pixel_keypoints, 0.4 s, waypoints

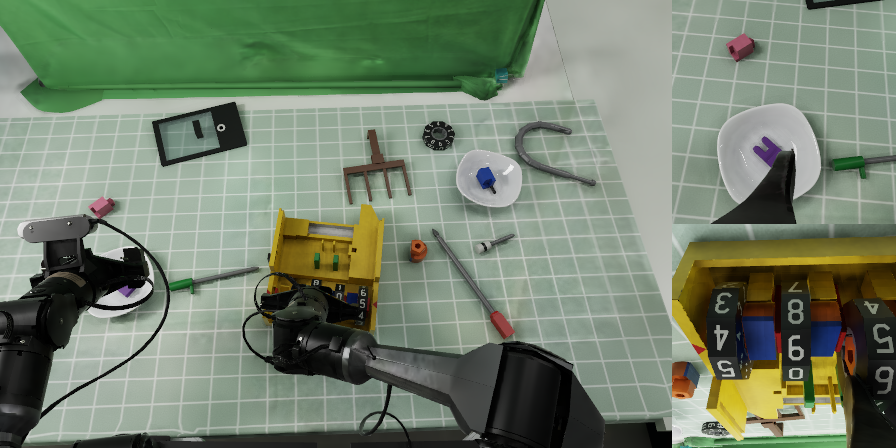R -35 116 799, 6 -10 99, -99 -11 5, 16. L -328 50 712, -8 -24 97, 99 -11 5, 76. Camera 860, 0 -44 -90

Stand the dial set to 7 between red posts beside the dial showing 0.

R470641523483610520472608519 L240597500311546500240557500
